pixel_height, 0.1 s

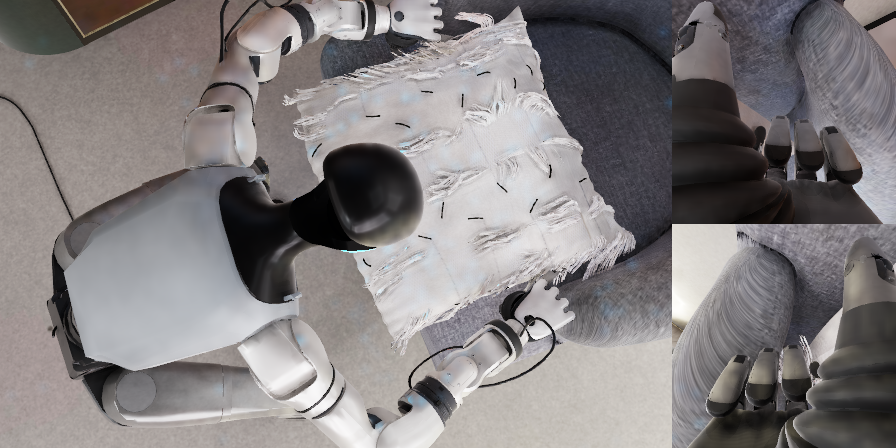R 306 1121 150, 20 95 24, -77 30 -56, 84, tips -18 -50 141, -18 -157 134, 4 -85 87, 19 -87 83, 34 -91 75. L 149 1116 577, 28 96 10, 96 -28 7, 84, tips -24 56 135, -23 162 131, 0 94 84, 15 96 80, 30 99 73. Camera 1622, 0 97 23, 100 0 0

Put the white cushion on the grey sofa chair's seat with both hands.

R531299515504498495501i500499500 L419035512501495494501i500500500
